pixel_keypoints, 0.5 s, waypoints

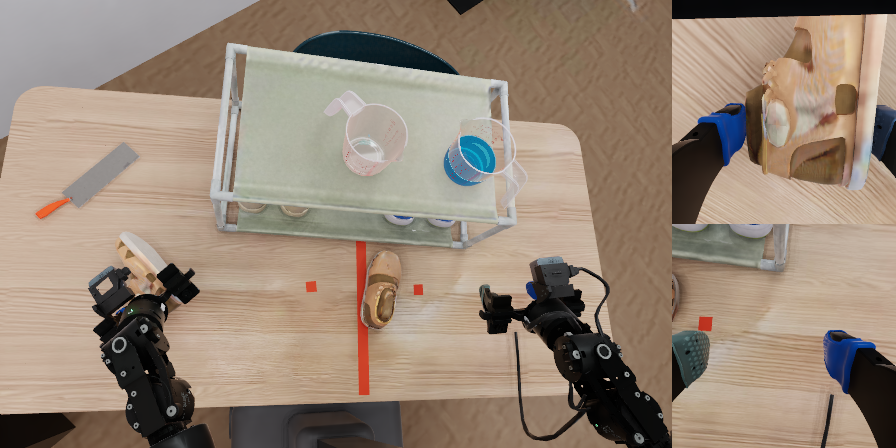R 283 108 766, -19 -31 93, 98 -4 19, 77. L -295 113 752, -29 -18 94, 75 -66 11, 76. Camera 864, 17 -27 -95

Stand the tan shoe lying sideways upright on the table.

R717655500643602500699596501 L310657503304618490269643462
